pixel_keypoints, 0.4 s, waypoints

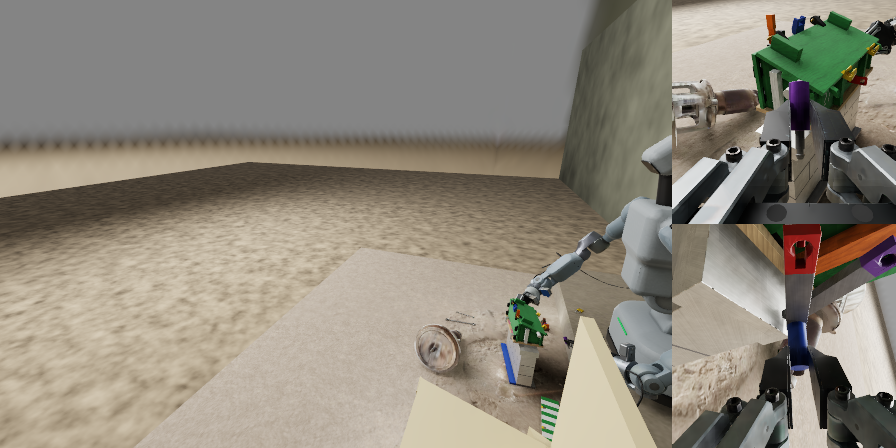R 995 493 1911, -82 46 -35, -46 -88 -9, 12. L 983 497 1434, -29 -11 95, 96 -3 29, 12. Camera 1219, 0 -96 -28

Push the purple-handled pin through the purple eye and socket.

R688614496676632495674629496 L759694500732674499728675501
